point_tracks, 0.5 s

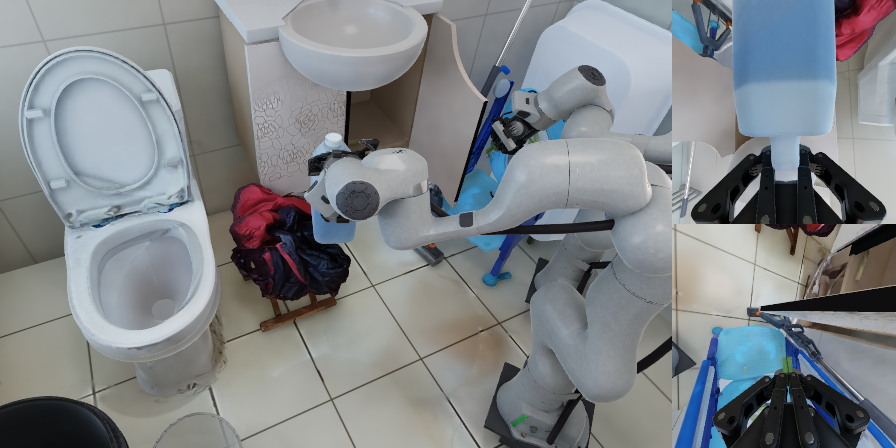R 455 -219 1362, -42 37 83, -54 -83 10, 0. L 0 -154 1066, -10 -34 94, -99 5 -9, 28. Camera 1295, 4 -70 -72
0: (521.7, 127.0, 1.262)
1: (493.1, 152.2, 1.361)
2: (489.1, 146.6, 1.363)
10: (342.0, 168.5, 0.953)
11: (325.5, 157.1, 1.063)
12: (346.3, 156.4, 1.068)

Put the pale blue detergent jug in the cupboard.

10: (355.4, 151.4, 1.002)
11: (342.5, 139.6, 1.110)
12: (350.8, 139.1, 1.112)
